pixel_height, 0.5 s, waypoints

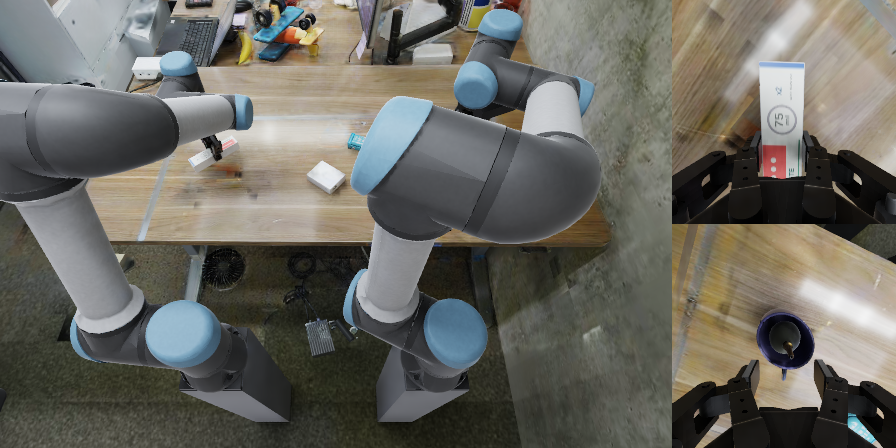R 300 722 691, 0 100 0, -92 0 -38, 50. L -374 848 763, 0 100 -1, -64 1 77, 33. Camera 918, -2 86 52, 100 2 0

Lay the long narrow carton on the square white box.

R462135196500500500501 L216148087501506499489
